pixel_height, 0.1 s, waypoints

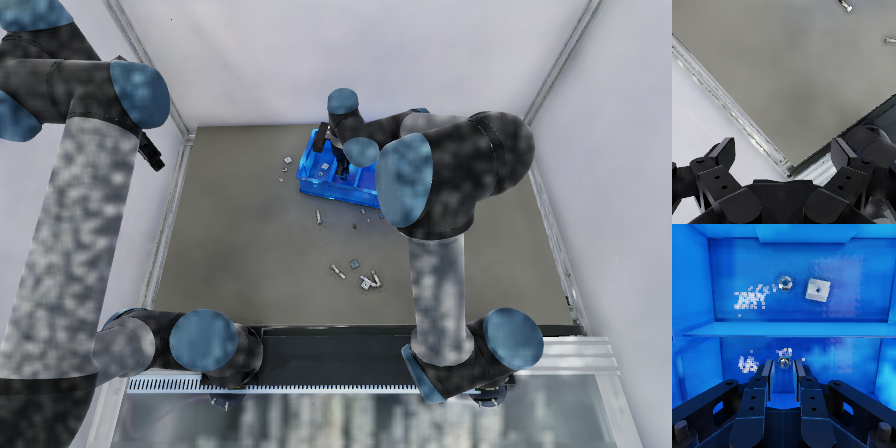R -6 923 687, 0 100 0, 26 0 97, 19. L -396 552 465, 2 100 1, 77 -1 -64, 85. Camera 967, -3 88 48, 100 4 0

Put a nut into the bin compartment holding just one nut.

R345167074500500500500 L145154416
